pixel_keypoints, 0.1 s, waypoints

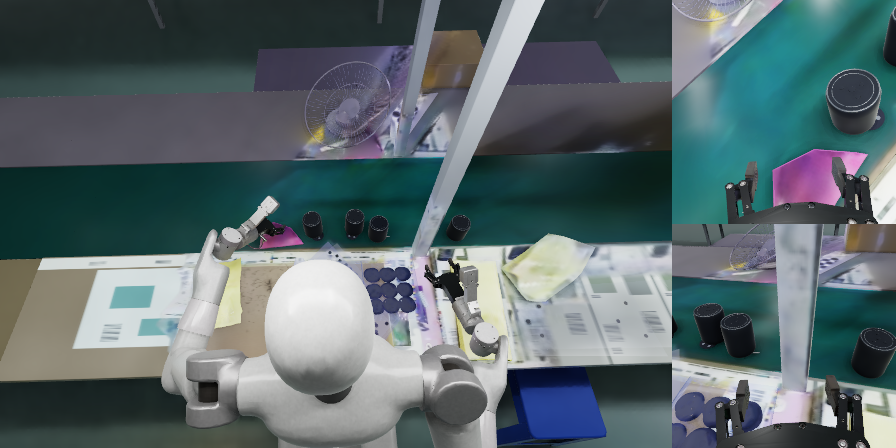R 320 131 1145, -25 -68 69, 96 -24 12, 71. L -215 -12 1289, 39 -29 88, 75 66 -12, 71. Camera 1235, -1 -50 -86

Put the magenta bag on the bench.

L425499515449515515438483521
